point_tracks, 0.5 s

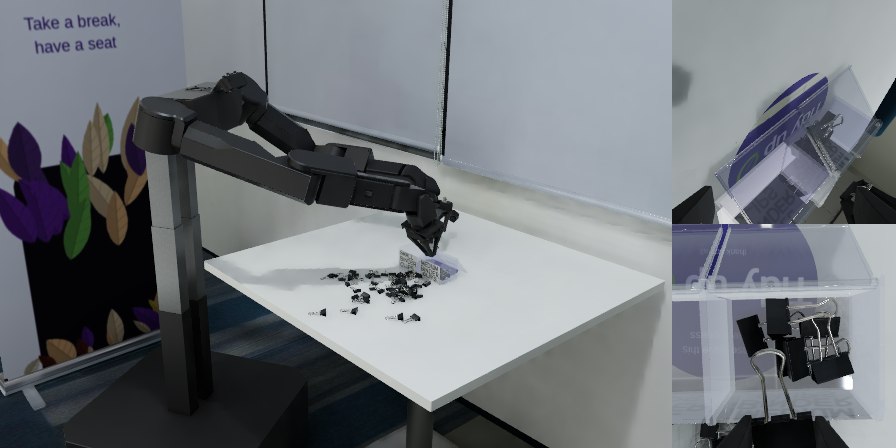R 249 71 1903, 28 81 52, 59 28 -75, 25. L 293 30 2087, 13 81 -57, 50 -56 -67, 60. Camera 802, 0 -94 -34
0: (419.5, 214.1, 1.840)
1: (423.5, 248.2, 1.920)
2: (435.2, 253.4, 1.885)
10: (427.8, 201.7, 2.156)
11: (444.4, 226.6, 2.061)
12: (428.3, 241.5, 2.114)

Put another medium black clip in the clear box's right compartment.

0: (417.3, 212.2, 1.858)
1: (427.7, 248.1, 1.924)
2: (436.0, 252.0, 1.889)
10: (427.8, 201.7, 2.156)
11: (444.5, 226.5, 2.061)
12: (428.3, 241.5, 2.114)
